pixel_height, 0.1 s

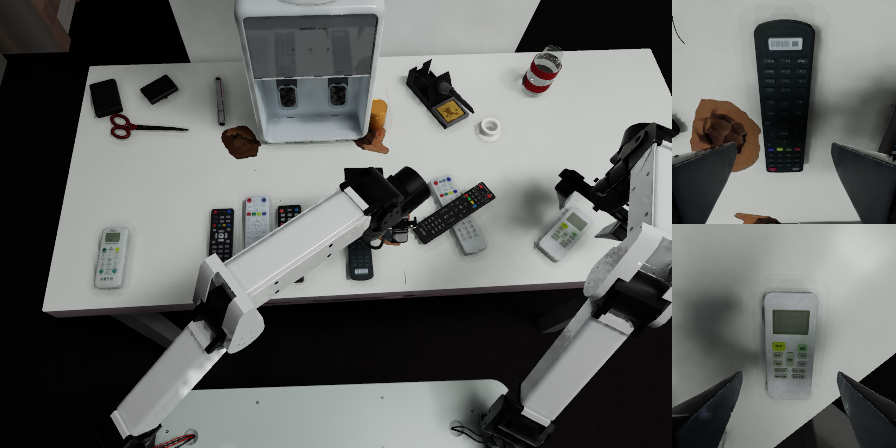R 496 821 387, -1 100 -2, 70 0 -71, 79. L 71 819 355, -3 96 26, -100 -2 -5, 70. Camera 893, 2 91 41, 100 -3 0

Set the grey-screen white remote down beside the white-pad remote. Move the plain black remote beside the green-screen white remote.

R578223063500500500501 L362234064500500500501
